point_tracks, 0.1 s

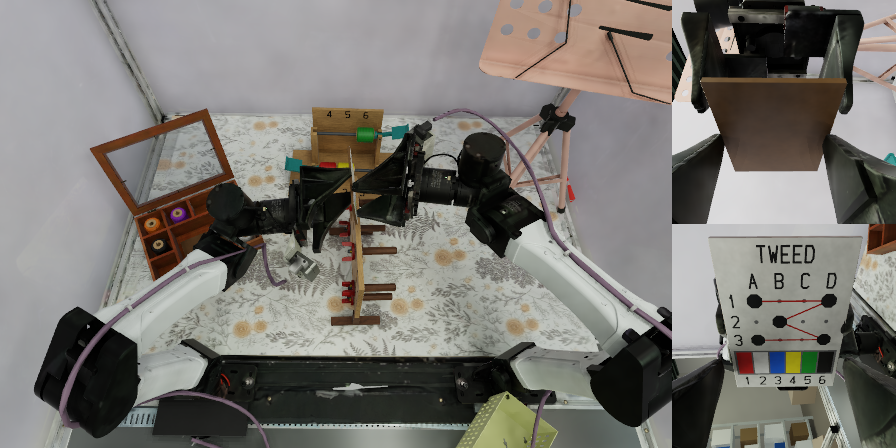R 44 -44 656, -97 -14 20, 13 40 91, 86. L 17 -57 668, 99 -10 -9, 13 42 90, 75. Camera 896, 1 -50 -87
0: (437.5, 206.2, 0.632)
1: (360.3, 180.7, 0.608)
2: (364.8, 210.9, 0.704)
10: (276.1, 197.6, 0.679)
11: (349.1, 203.2, 0.711)
12: (343.2, 174.9, 0.625)

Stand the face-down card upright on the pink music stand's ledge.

0: (434.5, 206.6, 0.633)
1: (357.2, 181.6, 0.609)
2: (362.3, 212.2, 0.706)
10: (276.1, 197.6, 0.679)
11: (348.7, 201.3, 0.704)
12: (343.7, 177.4, 0.632)
